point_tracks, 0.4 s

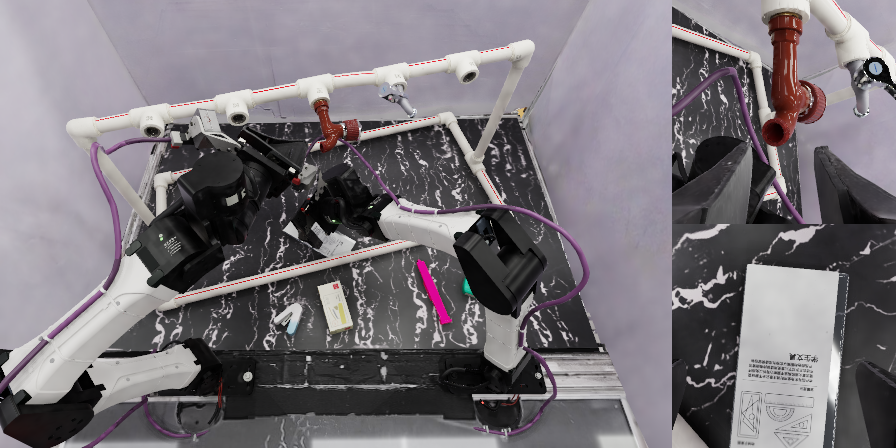R -61 -8 897, -71 -1 71, 47 -76 46, 91. L -70 -122 603, 24 -78 58, 56 -38 -74, 34. Camera 852, -1 -51 -86
0: (347.0, 221.2, 0.813)
1: (299.0, 238.6, 0.872)
2: (322.0, 204.0, 0.923)
10: (267.0, 204.1, 0.533)
11: (300.8, 139.8, 0.583)
12: (285.1, 157.5, 0.623)

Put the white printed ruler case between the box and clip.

0: (345.1, 225.6, 0.835)
1: (298.3, 238.1, 0.899)
2: (324.4, 205.6, 0.947)
10: (267.0, 204.0, 0.533)
11: (300.9, 139.8, 0.583)
12: (285.1, 157.6, 0.623)
